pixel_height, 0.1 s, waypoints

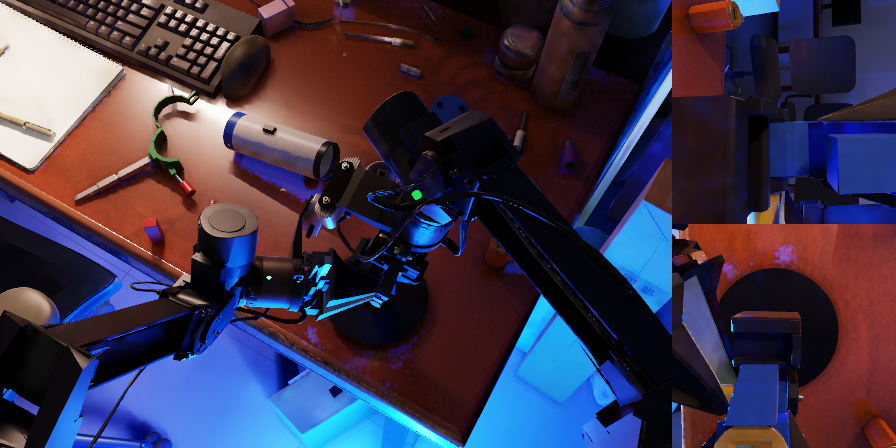R 45 729 358, -21 97 10, 44 0 90, 24. L 24 767 335, 98 21 3, 21 -97 -12, 22. Camera 879, -3 88 48, 100 3 0

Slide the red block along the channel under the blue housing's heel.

R397254151500500500476 L347287115500501500513
